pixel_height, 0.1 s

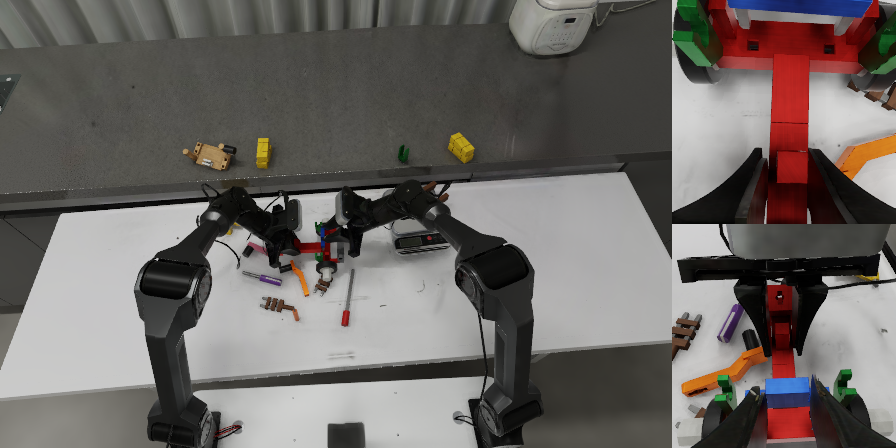R -33 816 488, -80 60 0, -1 -2 100, 23. L -117 879 486, 50 86 1, 3 0 -100, 20. Camera 933, -1 85 53, 100 2 0

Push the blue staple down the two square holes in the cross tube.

R328236104498499499477 L294248053500500500480
